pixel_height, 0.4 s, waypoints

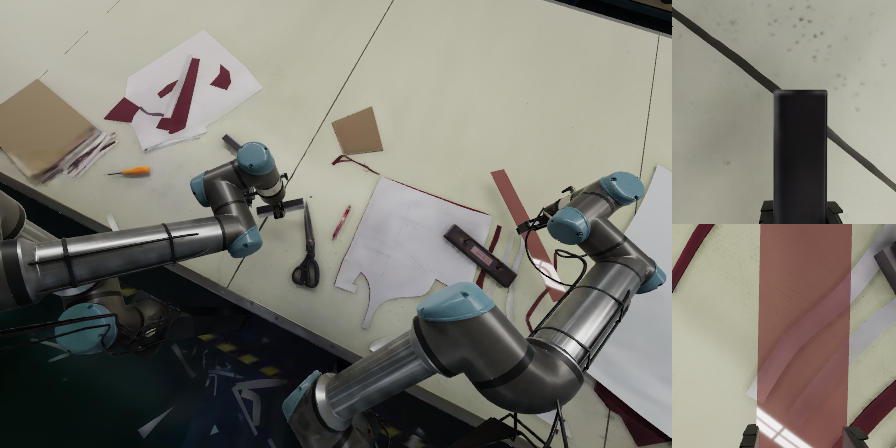R 632 844 256, 0 100 0, -97 0 -25, 52. L -181 841 328, 0 100 0, -22 0 98, 30. Camera 920, 0 95 31, 100 0 0

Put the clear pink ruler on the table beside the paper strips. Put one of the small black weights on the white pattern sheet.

R523235018500501500488 L334212077500500500478
